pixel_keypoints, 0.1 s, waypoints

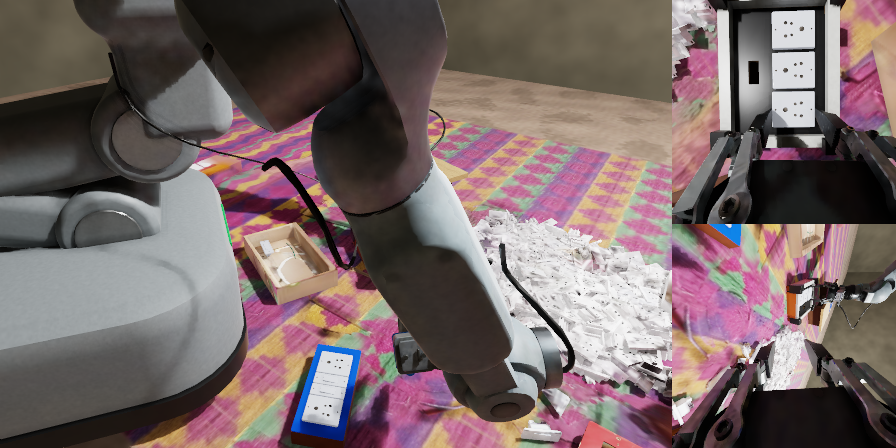R 177 138 730, 10 0 100, -14 -99 1, 43. L 113 18 1155, 10 98 15, -97 13 -21, 58. Camera 663, 0 -86 -51

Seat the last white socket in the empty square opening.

R620651500611657500605595500 L540442501536513505550510497
